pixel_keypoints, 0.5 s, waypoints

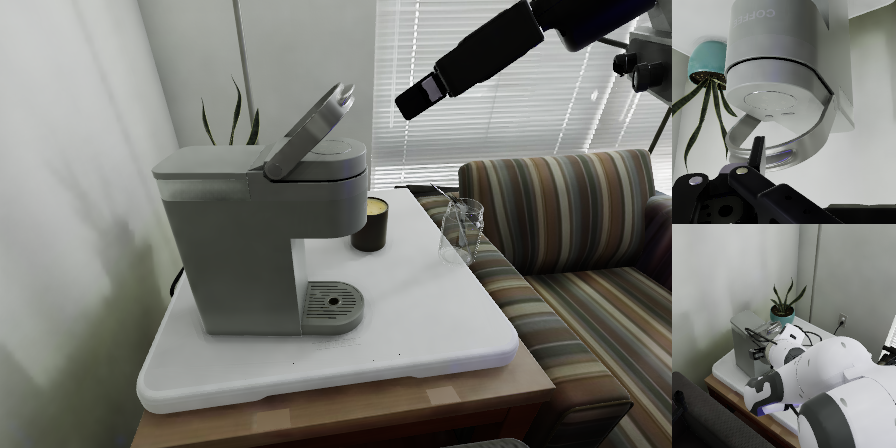R 74 -117 308, -70 34 63, -45 48 -76, 88. Camera 442, -3 -85 -52

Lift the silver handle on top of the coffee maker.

R715171508590303507560336509
